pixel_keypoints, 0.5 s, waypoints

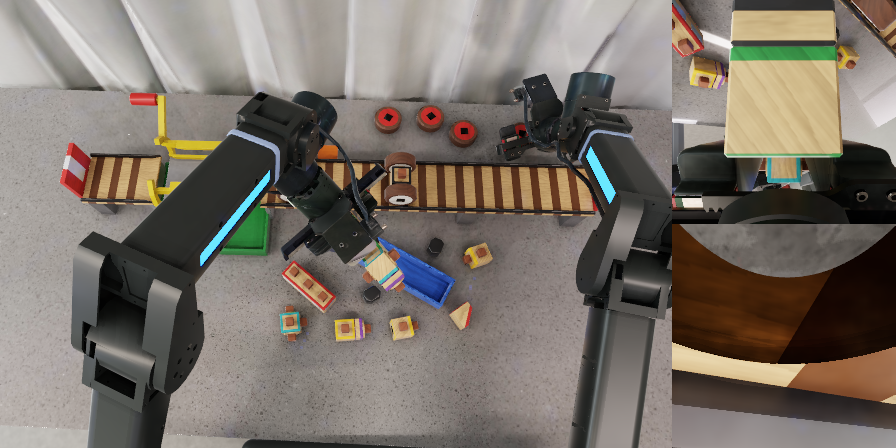R 352 -167 935, -13 -17 98, -96 29 -7, 66. L 39 28 689, 57 58 58, 75 -65 -10, 31. Camera 845, -1 -33 -94

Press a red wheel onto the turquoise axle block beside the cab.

R720367499692366497676372501 L476451500534523502523536498
